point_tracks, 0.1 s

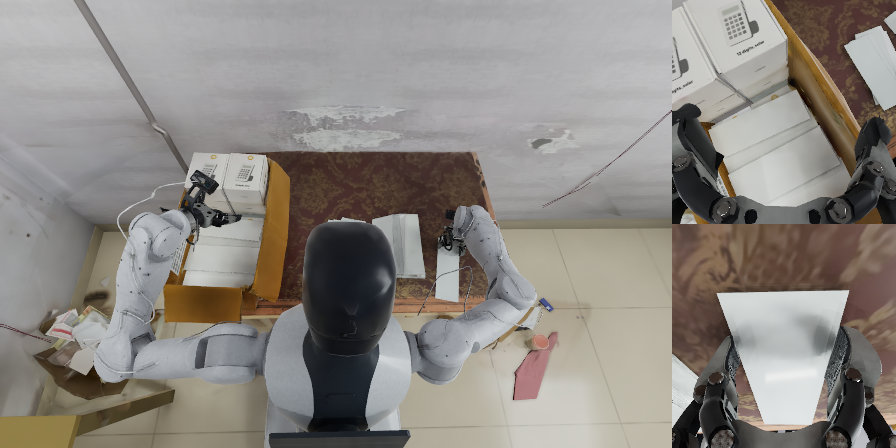R 458 99 1383, -2 46 89, 98 19 -8, 80. L -340 -54 1034, 38 -33 86, 85 48 -19, 120. Camera 1267, 2 -47 -88
0: (459.2, 235.8, 1.277)
1: (436.7, 246.1, 1.387)
2: (461.4, 251.0, 1.379)
10: (194.3, 218.5, 0.930)
11: (242.3, 217.2, 1.020)
12: (205.7, 195.2, 1.047)

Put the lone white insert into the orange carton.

0: (459.8, 239.9, 1.272)
1: (438.3, 250.5, 1.381)
2: (461.0, 254.9, 1.374)
10: (194.3, 218.5, 0.930)
11: (242.2, 217.1, 1.020)
12: (205.6, 195.2, 1.047)
